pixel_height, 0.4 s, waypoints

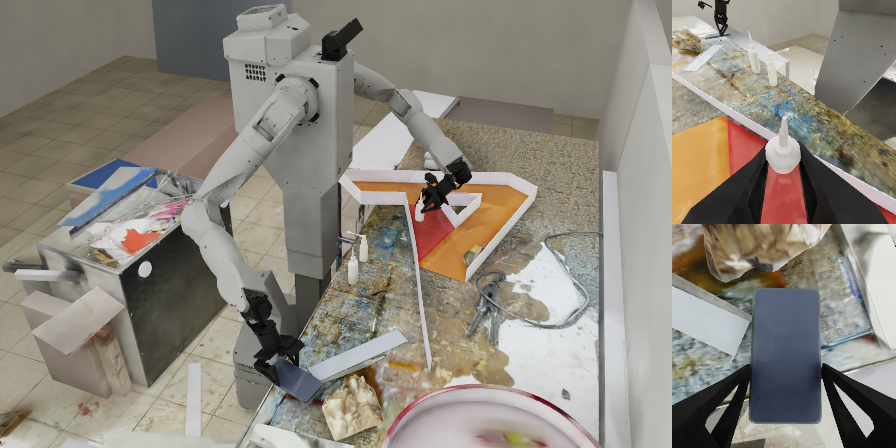R -138 1270 1127, 38 89 -26, -58 1 -81, 82. L 316 1210 1873, -76 47 -45, -51 0 86, 33. Base. Head 0 54. Camera 1322, 0 56 83, 100 0 0

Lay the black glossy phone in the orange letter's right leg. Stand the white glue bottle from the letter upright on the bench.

R285367074499499501458 L421204129501500500467 B500500499
